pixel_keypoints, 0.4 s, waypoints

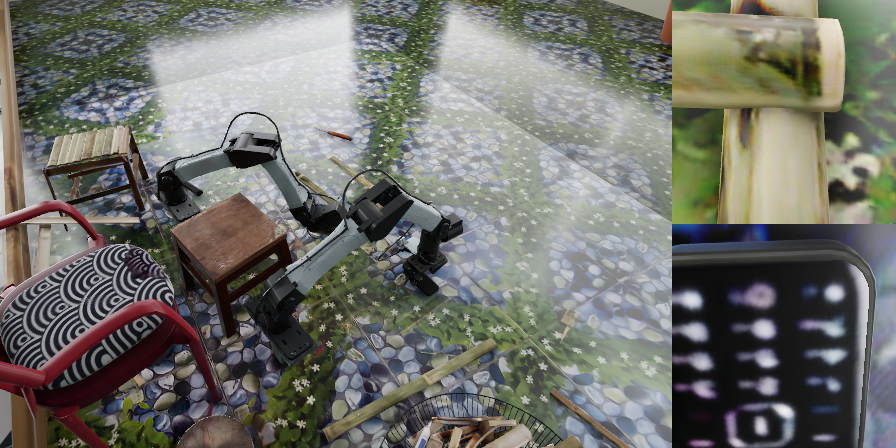R 268 162 1321, 1 71 71, 82 -41 40, 77. L 32 21 1474, 53 12 84, 70 50 -51, 58. Camera 1072, 0 -71 -71

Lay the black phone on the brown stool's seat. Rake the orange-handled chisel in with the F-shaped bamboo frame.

R590543504572593501597569505 L491503502516517504502502500
